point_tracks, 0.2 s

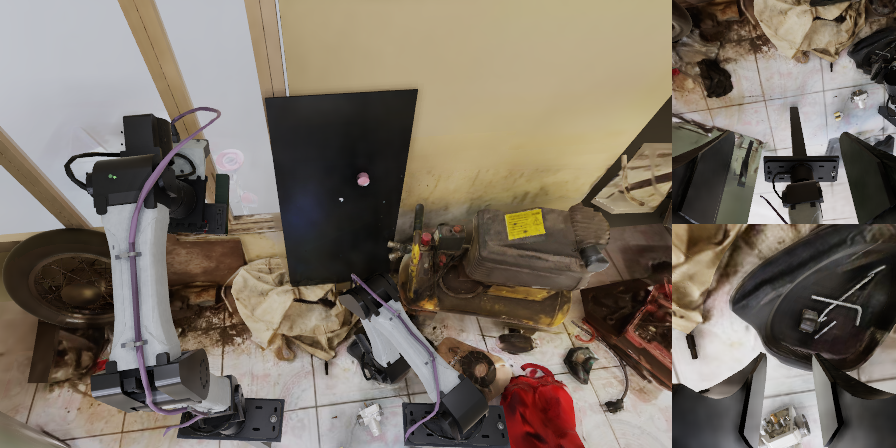R 122 384 1216, 2 -6 100, 100 5 -2, 38. L -248 6 718, 2 9 100, 100 4 -3, 87. Camera 1379, 0 -56 -83
0: (379.0, 365.7, 1.096)
1: (366.3, 348.9, 1.217)
2: (385.2, 349.9, 1.215)
10: (169.7, 220.9, 0.598)
11: (228.4, 228.5, 0.716)
12: (169.9, 226.3, 0.719)

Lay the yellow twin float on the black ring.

0: (383.0, 378.8, 1.083)
1: (363.8, 366.2, 1.197)
2: (381.9, 361.8, 1.205)
